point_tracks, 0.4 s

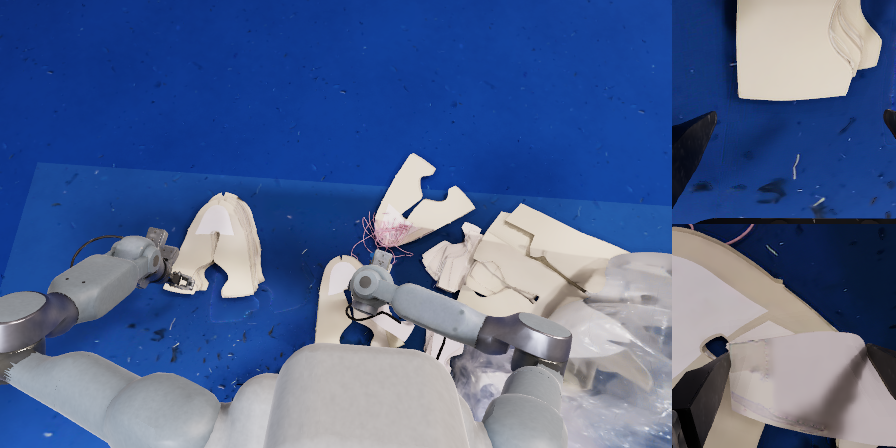R 102 193 1391, 8 20 98, 93 33 -14, 88. L -445 169 1395, -1 33 94, 98 19 -6, 100. Camera 1447, 1 -33 -94
0: (372.7, 290.9, 1.274)
1: (354.7, 287.2, 1.399)
2: (391.7, 300.8, 1.383)
10: (161.0, 275.1, 1.281)
11: (195.8, 289.7, 1.391)
12: (153.9, 281.0, 1.398)

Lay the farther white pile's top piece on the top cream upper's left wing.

0: (356.8, 293.9, 1.279)
1: (345.9, 286.5, 1.408)
2: (373.6, 312.1, 1.382)
10: (161.1, 275.0, 1.281)
11: (196.0, 289.7, 1.391)
12: (153.7, 281.0, 1.398)
